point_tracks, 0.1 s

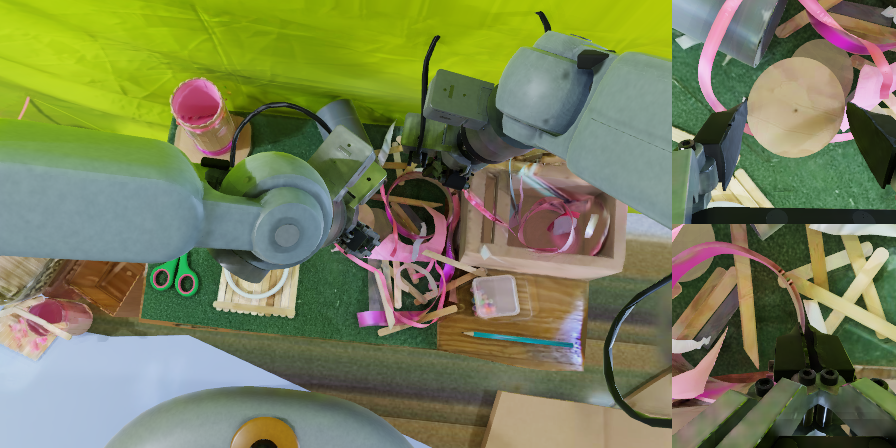R 128 -73 755, -22 15 96, 22 -96 20, 2. L 21 -5 725, 24 3 97, 74 65 -20, 62. Camera 757, 0 -21 -98
0: (464.0, 148.9, 0.639)
1: (424.2, 180.4, 0.753)
2: (427.1, 165.9, 0.757)
10: (329.3, 217.0, 0.608)
11: (373.4, 240.2, 0.717)
12: (329.1, 201.6, 0.733)

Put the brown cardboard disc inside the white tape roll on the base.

0: (463.8, 149.0, 0.640)
1: (424.3, 179.8, 0.753)
2: (426.8, 166.7, 0.757)
10: (309.9, 221.3, 0.588)
11: (355.0, 240.8, 0.698)
12: (315.7, 206.2, 0.711)
